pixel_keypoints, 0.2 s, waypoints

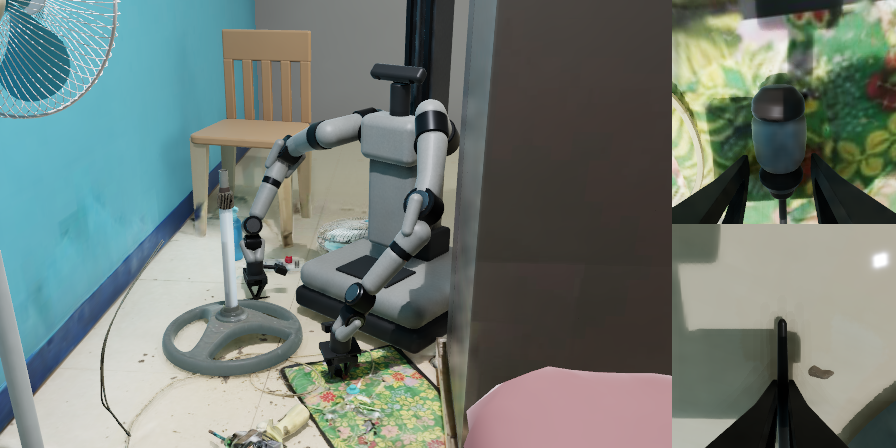R -273 248 2262, -1 94 34, 31 33 -89, 6. L 6 406 1812, -5 86 50, 95 -11 29, 39. Camera 1021, 0 -94 -34

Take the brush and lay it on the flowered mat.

R423550500424598496425601500 L502657498510705499486709499
